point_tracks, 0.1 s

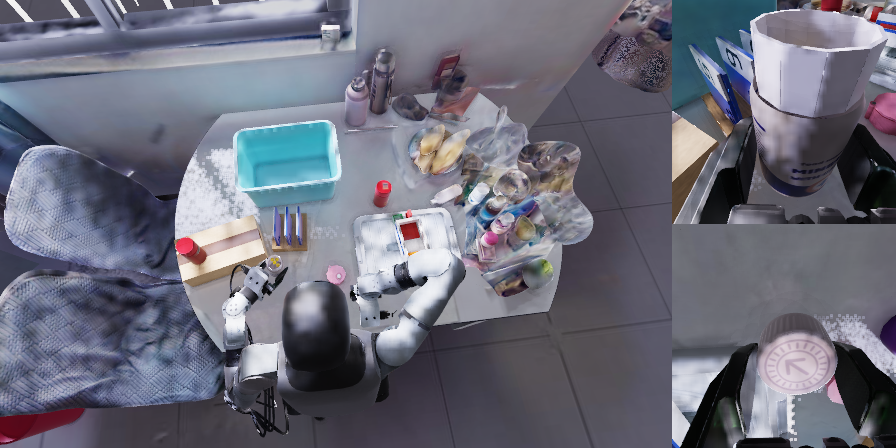R 77 201 1003, -2 34 94, -100 6 -4, 46. L -161 114 1001, 58 -63 52, 79 59 -16, 46. Camera 1068, -1 -37 -93
0: (367.7, 288.4, 0.890)
1: (374.9, 294.7, 1.005)
2: (351.6, 296.4, 1.002)
10: (248.0, 296.3, 0.939)
11: (287.3, 272.0, 0.995)
12: (269.4, 257.7, 1.006)

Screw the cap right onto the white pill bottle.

0: (368.7, 287.5, 0.888)
1: (366.9, 293.3, 1.003)
2: (359.9, 294.1, 1.001)
10: (245.7, 294.4, 0.926)
11: (279.0, 264.5, 0.986)
12: (273.4, 260.0, 0.989)
